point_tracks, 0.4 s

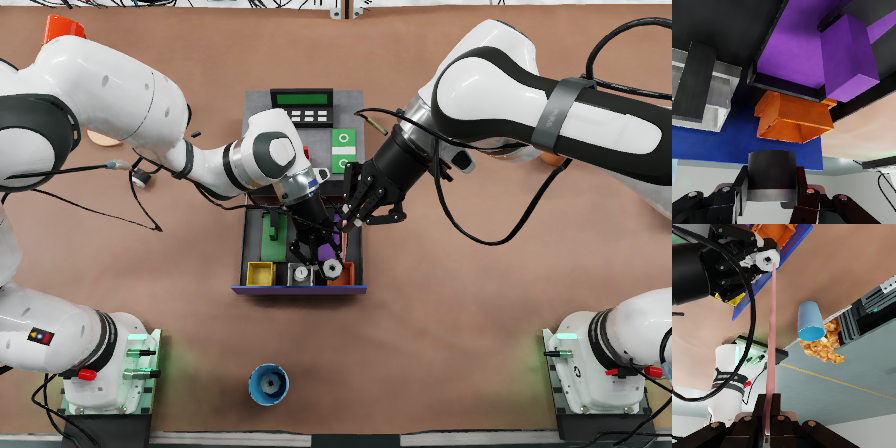R 17 0 715, -58 68 46, 62 73 -29, 7. L -8 98 952, 38 89 25, 90 -42 14, 40. Camera 1033, -1 -36 -93
0: (393.6, 170.0, 0.660)
1: (341.5, 217.9, 0.719)
2: (352.0, 230.0, 0.711)
10: (310.7, 219.8, 0.922)
11: (344.6, 263.4, 0.957)
12: (319.9, 275.3, 0.948)

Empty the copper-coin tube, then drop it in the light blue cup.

0: (387.2, 174.9, 0.685)
1: (338.9, 223.2, 0.741)
2: (346.6, 231.8, 0.736)
10: (315.5, 219.9, 0.940)
11: (343.2, 265.5, 0.969)
12: (335.3, 269.9, 0.966)
